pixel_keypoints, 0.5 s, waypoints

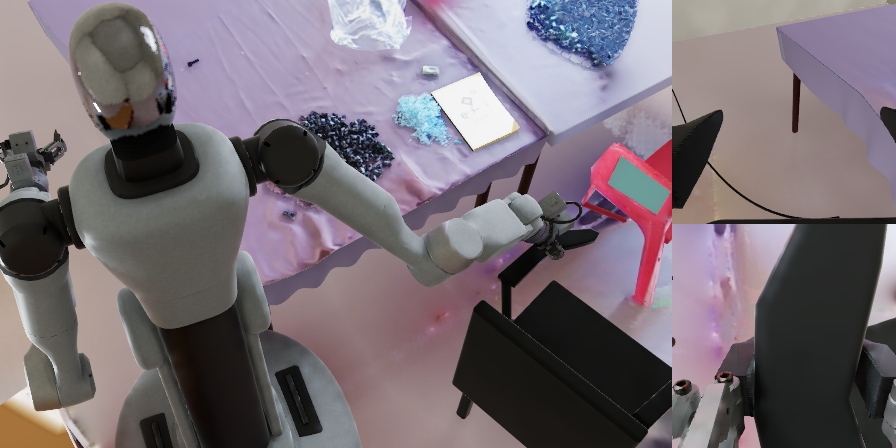R 534 59 2059, 47 27 84, 46 74 -49, 49. L -680 -200 1897, -23 -61 76, 97 -21 12, 98. Camera 1649, 0 -55 -83

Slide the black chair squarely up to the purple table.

R690511501699521497706533508
